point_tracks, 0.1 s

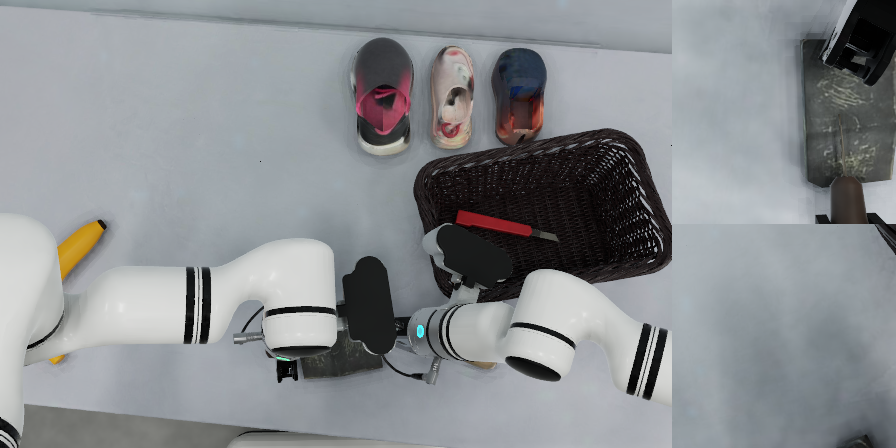R 48 144 849, -41 16 90, 85 43 31, 0. L -69 158 824, -13 29 95, 13 95 -27, 27. Camera 879, -3 -26 -97
0: (420.1, 333.0, 0.741)
1: (366.0, 330.8, 0.846)
2: (378.7, 336.5, 0.852)
10: (286.7, 336.5, 0.710)
11: (283.7, 366.6, 0.818)
12: (279.8, 329.4, 0.830)

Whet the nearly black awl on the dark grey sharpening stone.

0: (421.6, 333.8, 0.742)
1: (368.3, 331.9, 0.848)
2: (381.0, 337.6, 0.854)
10: (291.4, 362.3, 0.703)
11: (286.4, 378.9, 0.814)
12: (284.9, 362.9, 0.819)
